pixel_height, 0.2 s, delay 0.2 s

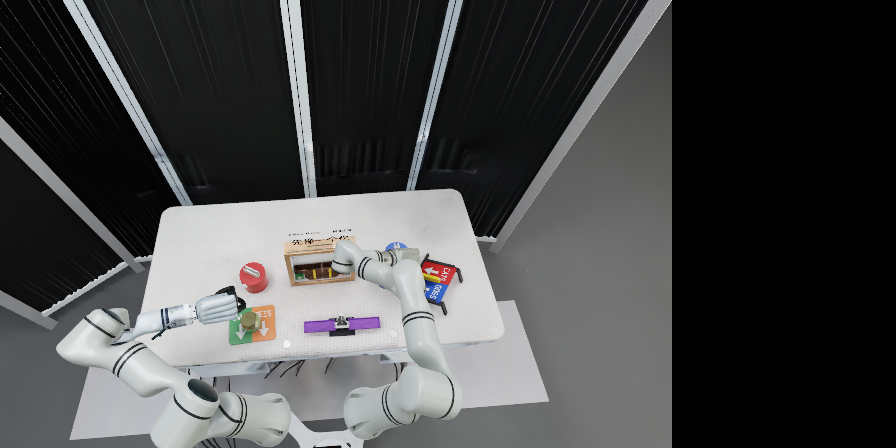R 191 1120 628, -15 57 81, 98 16 7, 14, tips -14 99 105, -32 114 132, -29 87 77, -41 86 60, -60 81 54. L -324 1069 447, 7 85 52, 99 0 -13, 19, tips 15 96 108, 41 113 136, 36 84 80, 49 85 63, 64 81 53. Camera 1233, -1 83 55, 100 1 0

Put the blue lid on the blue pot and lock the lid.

R394260107498510499486i500500500l500500500 L233298164500500500505t500500499i500499500l500500500
